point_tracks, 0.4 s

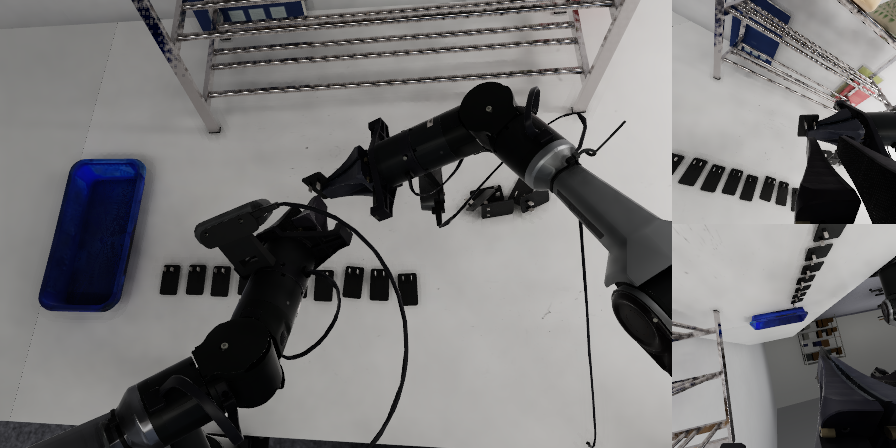R -2 -47 705, -81 31 49, -2 83 -56, 2. L -34 -15 639, 21 -63 75, 82 -30 -48, 26. Camera 823, -14 -39 -91
0: (415.9, 152.5, 0.646)
1: (334.2, 180.9, 0.711)
2: (333.9, 194.2, 0.699)
10: (276.8, 284.3, 0.549)
11: (322.6, 205.4, 0.628)
12: (291.3, 217.6, 0.650)

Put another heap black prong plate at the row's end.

0: (416.9, 151.2, 0.645)
1: (334.9, 179.9, 0.710)
2: (334.6, 192.1, 0.699)
10: (275.3, 284.6, 0.548)
11: (321.4, 205.2, 0.626)
12: (289.6, 217.4, 0.649)
